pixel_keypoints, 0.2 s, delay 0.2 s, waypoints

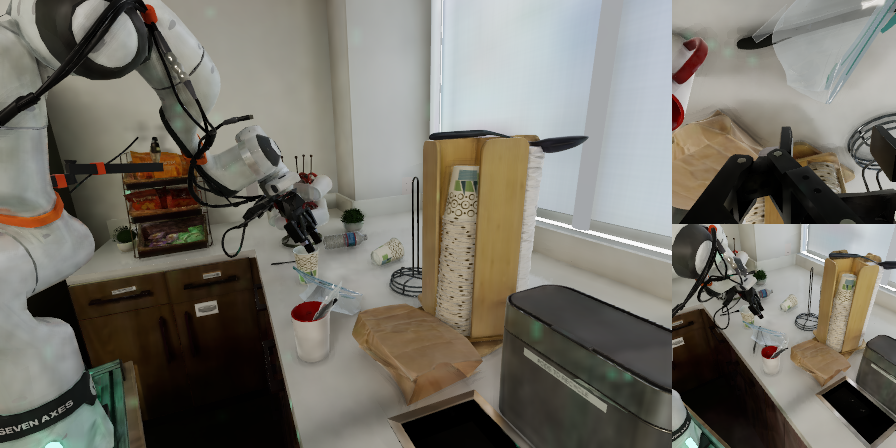R -60 59 906, 49 85 17, 25 -33 91, 62. Camera 496, -6 -96 -27

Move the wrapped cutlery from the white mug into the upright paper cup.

R455479391472554385483535395
